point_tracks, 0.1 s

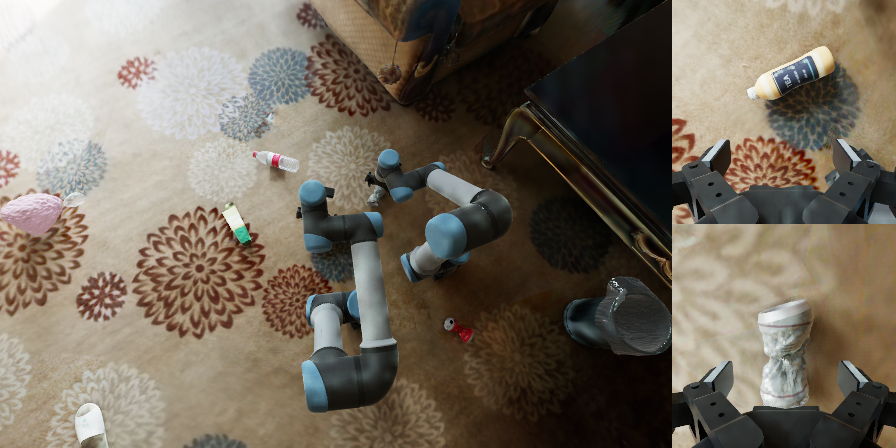R 196 -157 1484, 0 30 96, 89 44 -14, 85. L -63 -6 1181, 1 28 96, 98 20 -7, 85. Camera 1455, 0 -30 -96
0: (382.9, 178.1, 1.370)
1: (368.9, 184.5, 1.492)
2: (389.8, 194.5, 1.477)
10: (316.3, 211.9, 1.066)
11: (332.7, 225.3, 1.177)
12: (304.4, 219.6, 1.184)

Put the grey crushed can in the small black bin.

0: (381.4, 182.2, 1.408)
1: (368.5, 188.4, 1.530)
2: (387.5, 197.6, 1.517)
10: (316.3, 211.9, 1.066)
11: (332.7, 225.4, 1.177)
12: (304.4, 219.6, 1.185)
